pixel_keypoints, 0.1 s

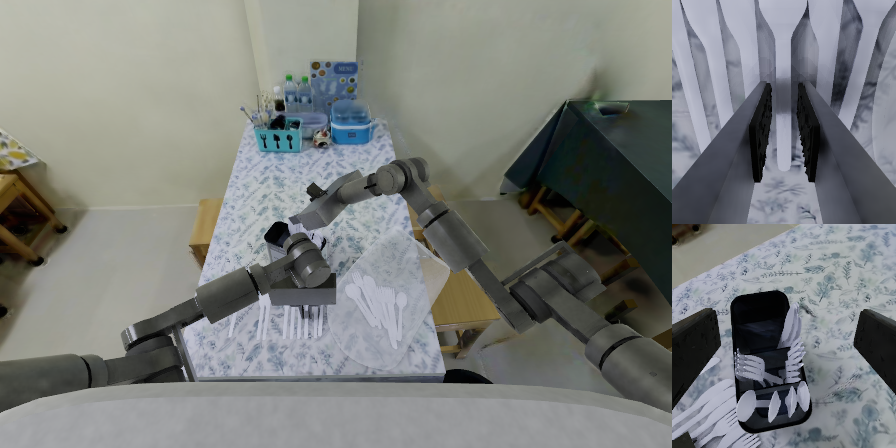R -84 -37 852, -59 15 80, 58 -61 54, 79. L -83 251 902, -1 66 75, 100 -1 2, 14. Base. Head 0 49. Camera 868, 0 -66 -76

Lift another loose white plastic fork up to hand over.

R494466500456498498481463503 L468602507475634506466634506 E500499
